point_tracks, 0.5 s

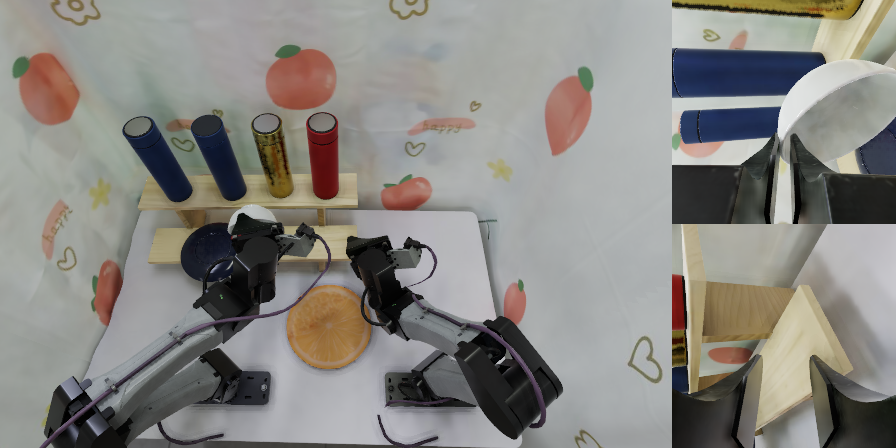R 50 52 919, -6 -60 80, 39 72 57, 39. L -192 -9 794, -11 -73 67, 15 66 74, 8. Camera 927, -1 -52 -85
0: (361.9, 280.8, 0.823)
1: (351.8, 237.0, 0.902)
2: (360.5, 253.3, 0.935)
10: (242.0, 265.2, 0.713)
11: (247.4, 224.0, 0.804)
12: (243.0, 215.1, 0.783)

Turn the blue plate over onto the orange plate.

0: (332.0, 278.4, 0.828)
1: (322.1, 233.3, 0.899)
2: (330.8, 248.8, 0.937)
10: (208.1, 252.8, 0.680)
11: (219.5, 219.5, 0.783)
12: (215.2, 212.0, 0.772)
